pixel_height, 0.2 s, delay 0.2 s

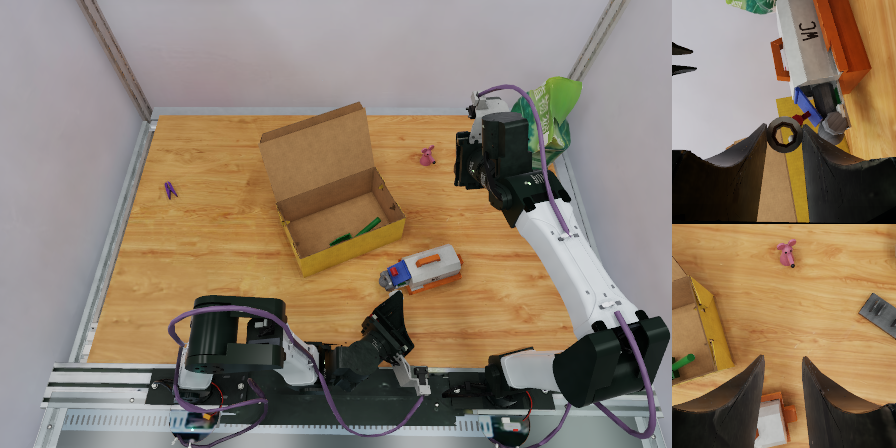R 245 707 535, -7 58 81, 100 0 9, 32. L 113 859 314, 72 17 67, -19 98 -4, 26. Camera 956, -1 87 50, 100 1 0

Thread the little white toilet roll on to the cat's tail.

R464168250500500500501 L396303092500499500474
